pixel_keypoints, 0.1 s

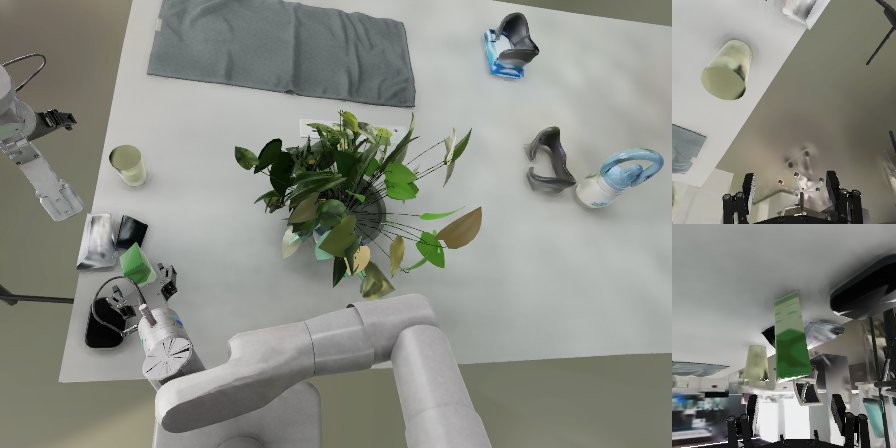R -333 99 703, -55 -35 76, -81 45 -38, 70. L -496 -153 695, -35 -6 93, -83 48 -28, 69. Camera 874, 19 -40 -90

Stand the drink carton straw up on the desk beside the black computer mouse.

done
